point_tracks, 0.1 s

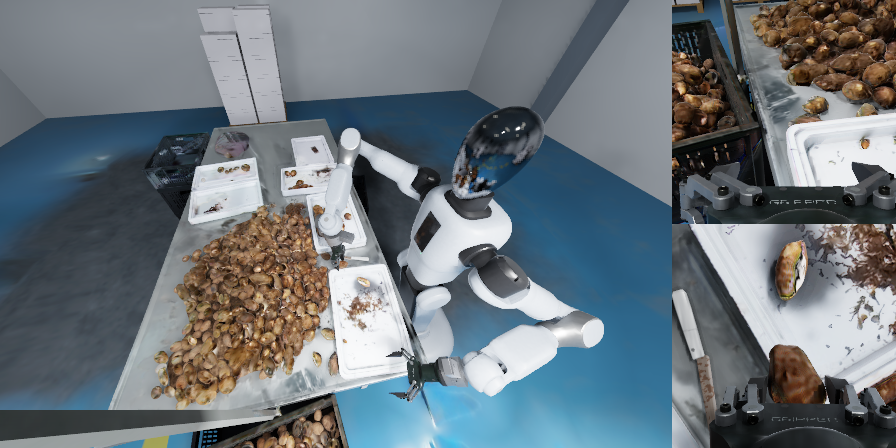R 22 202 1092, 14 71 69, -41 68 -61, 53. L 172 513 763, -82 34 46, 6 -75 66, 102. Camera 1052, 0 -67 -74
0: (337.1, 249.8, 1.009)
1: (343.4, 259.4, 1.114)
2: (337.6, 271.2, 1.069)
10: (421.4, 373.0, 0.708)
11: (384.8, 354.0, 0.803)
12: (388.1, 396.6, 0.722)

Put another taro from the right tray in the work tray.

0: (342.3, 263.0, 0.979)
1: (346.6, 274.8, 1.073)
2: (344.7, 280.5, 1.053)
